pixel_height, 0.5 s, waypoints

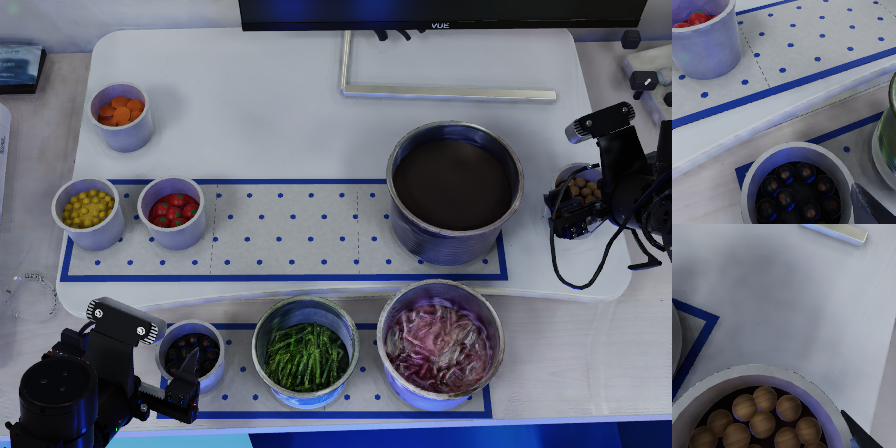R 295 775 499, -29 72 63, 91 2 40, 78. L -191 799 310, 31 50 81, 94 -1 -35, 87. Camera 857, 1 86 50, 100 -1 0

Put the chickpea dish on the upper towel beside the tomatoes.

R516267117502490500477 L156345059500500500501
